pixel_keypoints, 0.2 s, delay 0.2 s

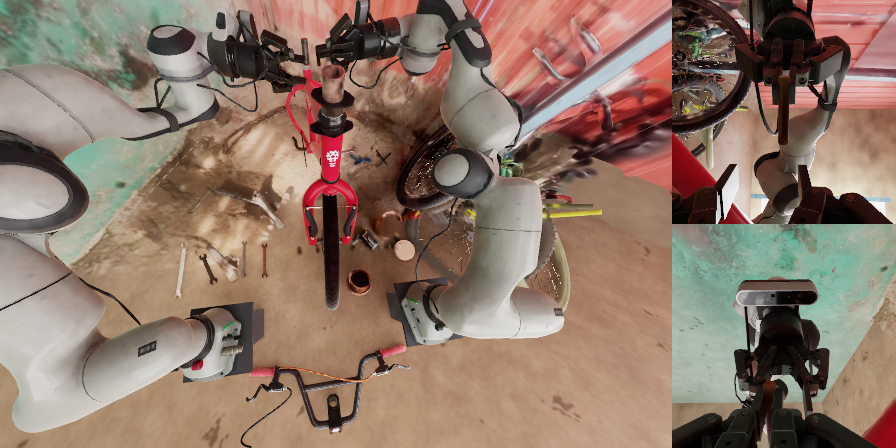R -42 -484 528, -93 33 -14, -4 29 96, 9. L -93 -421 516, 99 13 5, 9 -32 -94, 50. Camera 1106, 6 -31 -95

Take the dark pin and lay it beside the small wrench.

R519230497480234499480246482 L418252497460238502464276488
